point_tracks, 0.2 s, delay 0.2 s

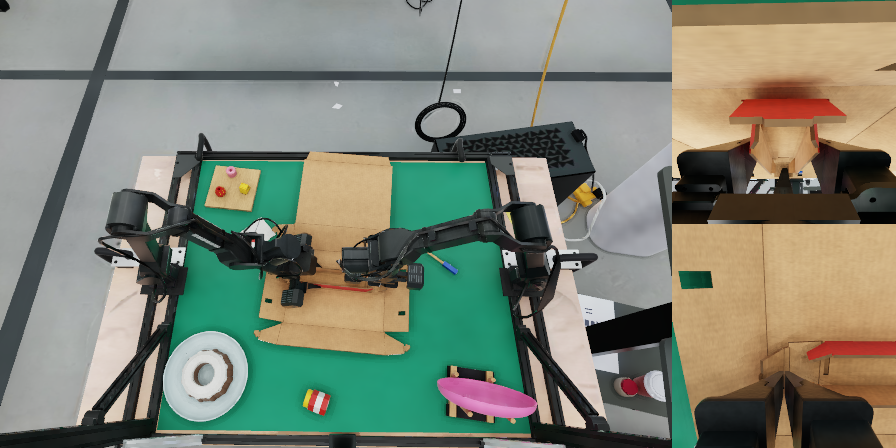R 115 149 1006, 0 41 91, -99 -9 5, 0. L -49 140 1029, 71 34 62, 10 -91 39, 45. Camera 1012, -1 -40 -91
0: (386.2, 267.7, 0.896)
1: (384.8, 282.5, 1.005)
2: (377.0, 281.7, 1.006)
10: (281.0, 264.6, 0.955)
11: (318.9, 265.6, 1.041)
12: (315.9, 289.6, 1.016)

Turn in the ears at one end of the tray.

0: (392.7, 267.8, 0.889)
1: (390.8, 282.5, 0.999)
2: (382.9, 281.7, 1.000)
10: (281.0, 264.6, 0.955)
11: (318.8, 266.4, 1.040)
12: (316.0, 288.6, 1.017)
